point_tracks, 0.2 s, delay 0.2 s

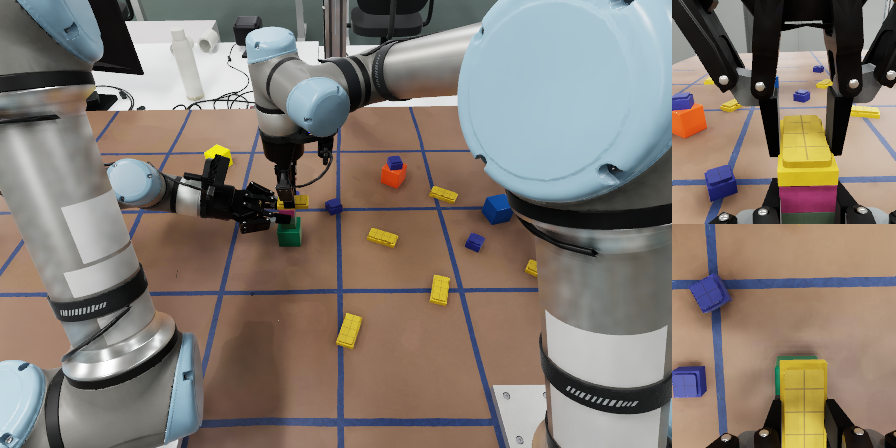R -95 -53 808, 1 70 72, 1 72 -70, 31. L -105 -23 838, 97 16 20, 2 73 -69, 32. Camera 668, -1 -69 -72
0: (284.2, 150.2, 0.722)
1: (291.0, 190.4, 0.826)
2: (289.2, 207.0, 0.790)
10: (229.7, 203.4, 0.814)
11: (286.0, 221.9, 0.820)
12: (287.7, 204.7, 0.856)

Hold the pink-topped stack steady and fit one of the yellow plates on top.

0: (284.4, 151.5, 0.724)
1: (290.8, 195.6, 0.818)
2: (289.9, 203.8, 0.801)
10: (229.6, 203.3, 0.814)
11: (286.5, 216.4, 0.831)
12: (287.1, 209.7, 0.845)
